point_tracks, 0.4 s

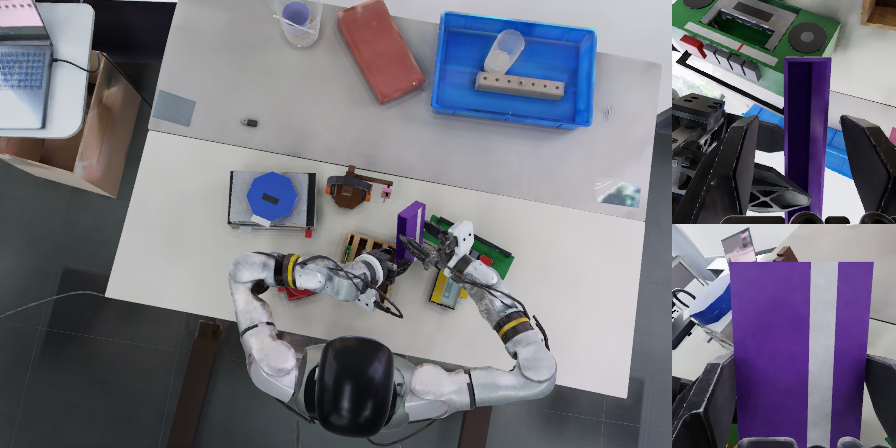R 157 17 1184, -73 -57 37, 66 -45 61, 64. L 125 68 1186, 64 -23 73, -75 -37 54, 43. Camera 1333, 0 -16 -99
0: (461.6, 267.8, 1.140)
1: (401.2, 241.9, 1.159)
2: (425.2, 223.1, 1.210)
10: (361.6, 274.7, 1.098)
11: (385.3, 251.5, 1.203)
12: (410.4, 263.9, 1.169)

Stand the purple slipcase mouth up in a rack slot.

0: (461.6, 267.7, 1.140)
1: (402.1, 241.1, 1.161)
2: (424.2, 223.7, 1.208)
10: (365.9, 272.0, 1.109)
11: (389.1, 249.4, 1.214)
12: (413.8, 261.7, 1.180)
